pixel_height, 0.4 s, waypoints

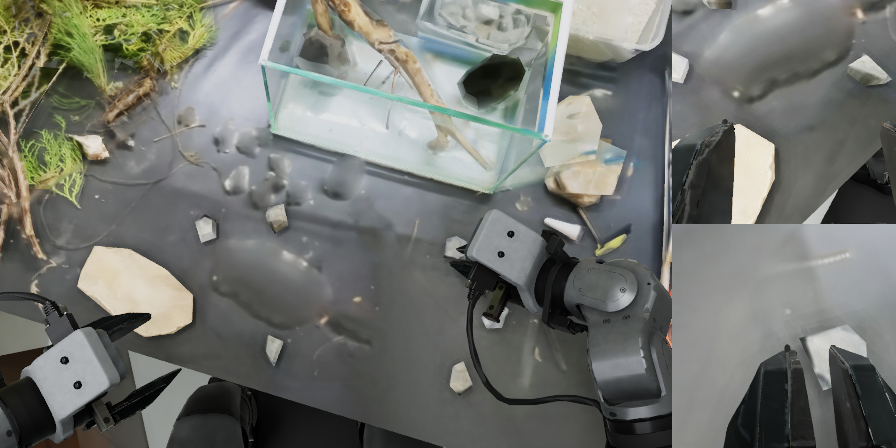R 167 680 90, -58 76 29, 46 1 89, 10. L -124 615 2, 70 57 42, 53 -2 -85, 49. Camera 713, 5 98 18, 100 -6 0

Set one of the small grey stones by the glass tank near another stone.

R465248038500467500531 L154347099500501500499
